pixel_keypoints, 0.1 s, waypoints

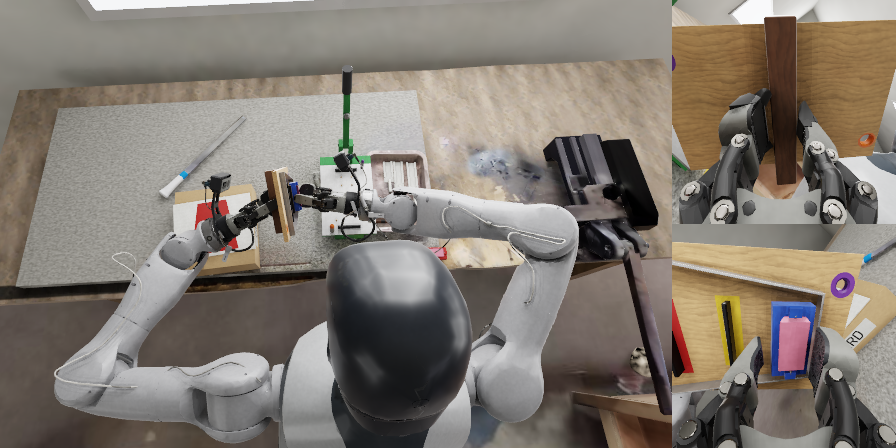R -89 -66 883, -99 -14 1, 5 -27 96, 42. L -139 -49 833, 88 -45 -15, -5 23 -97, 22. Camera 1015, -1 -34 -94

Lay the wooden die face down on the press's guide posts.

R532470500483463495485455504 L396503499439470508440467492
